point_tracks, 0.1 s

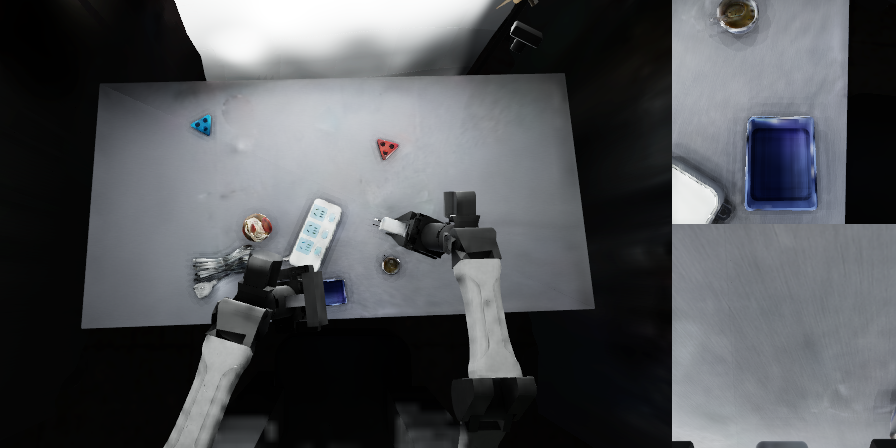R 128 7 869, -41 -5 91, -32 94 -9, 25. L -79 158 814, 57 5 82, 13 98 -15, 73. Camera 910, 0 -15 -99
0: (425.2, 230.7, 0.760)
1: (395.5, 217.7, 0.871)
2: (389.4, 236.6, 0.867)
10: (257.3, 304.8, 0.716)
11: (301.4, 320.1, 0.807)
12: (296.6, 276.2, 0.821)

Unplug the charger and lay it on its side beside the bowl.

0: (423.6, 230.8, 0.789)
1: (393.6, 225.5, 0.900)
2: (391.0, 233.5, 0.897)
10: (257.4, 304.7, 0.716)
11: (301.5, 320.3, 0.808)
12: (296.5, 275.9, 0.822)
